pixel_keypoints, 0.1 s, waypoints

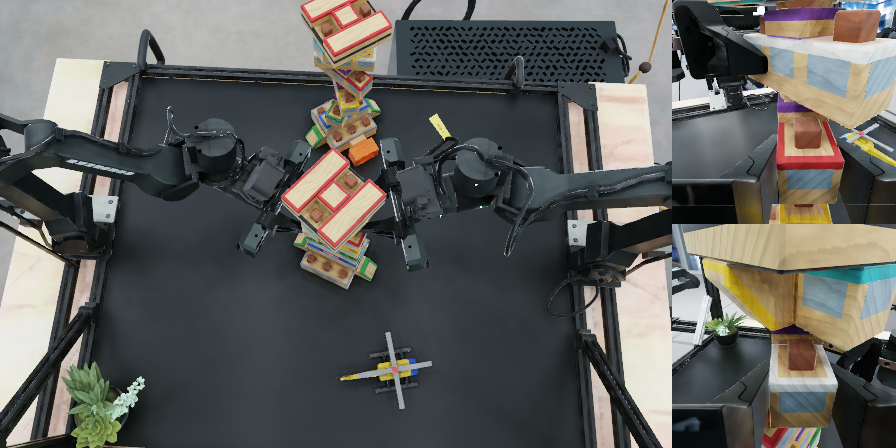R 23 -12 753, -97 21 8, -18 -94 29, 31. L -26 -5 800, 89 45 1, -44 86 -25, 31. Camera 959, 0 -28 -96

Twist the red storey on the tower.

R598462498521526495512451504 L414442499481503506487486496
